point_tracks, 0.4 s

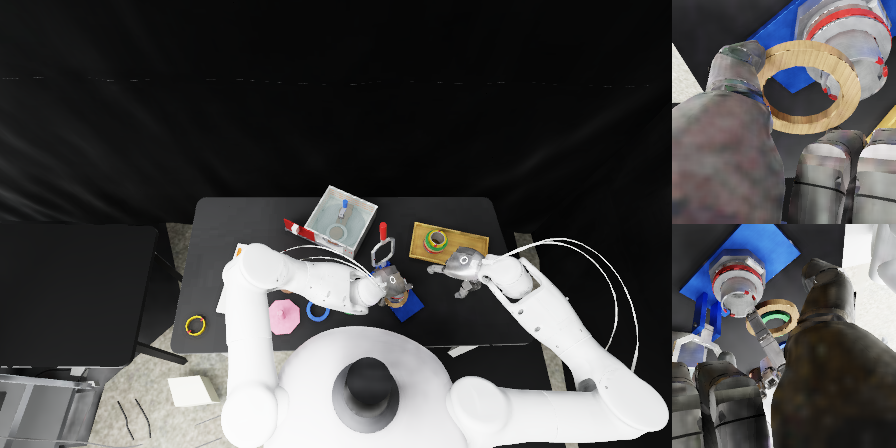R 329 168 1095, 1 44 90, 66 67 -33, 84, tips -53 -54 197, -49 -152 196, -18 -80 94, 2 -80 88, 23 -81 82. L 178 220 1195, 5 31 95, 81 -57 14, 75, tips -50 60 197, -51 151 197, -17 77 97, 3 78 91, 24 78 85. Camera 1295, -1 -45 -90
0: (460.1, 267.6, 0.987)
1: (434.8, 268.8, 1.112)
2: (462.0, 294.4, 1.078)
3: (-0.053, -0.054, 0.197)
4: (-0.049, -0.152, 0.196)
5: (-0.018, -0.080, 0.094)
6: (0.002, -0.080, 0.088)
7: (0.023, -0.081, 0.082)
10: (395.6, 287.3, 1.080)
11: (403.4, 284.0, 1.201)
12: (379.8, 301.7, 1.188)
13: (-0.050, 0.060, 0.197)
14: (-0.051, 0.151, 0.197)
15: (-0.017, 0.077, 0.097)
16: (0.003, 0.078, 0.091)
17: (0.024, 0.078, 0.085)

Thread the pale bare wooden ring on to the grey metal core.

0: (460.1, 267.7, 0.987)
1: (434.6, 268.6, 1.113)
2: (462.2, 294.7, 1.077)
3: (-0.052, -0.055, 0.197)
10: (406.8, 292.2, 1.067)
11: (414.7, 289.9, 1.185)
12: (391.7, 306.9, 1.174)
